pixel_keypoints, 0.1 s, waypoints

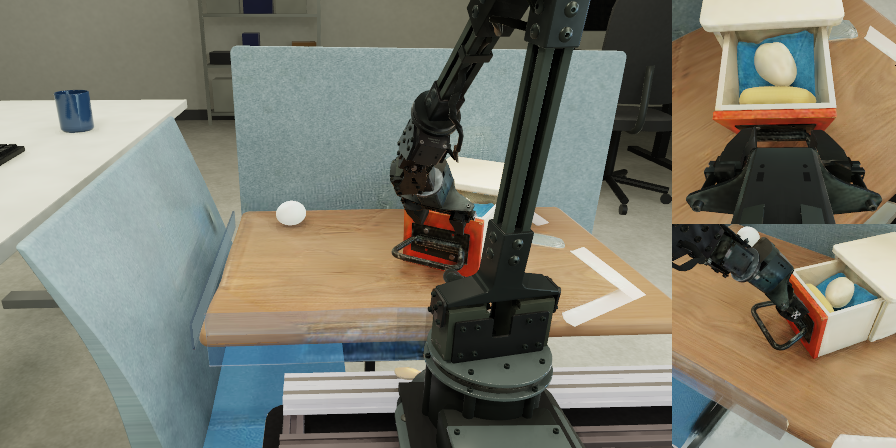R 139 -6 711, 35 46 82, 84 23 -49, 50. Camera 349, 0 -93 -38

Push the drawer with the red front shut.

R587428526581497517628511523
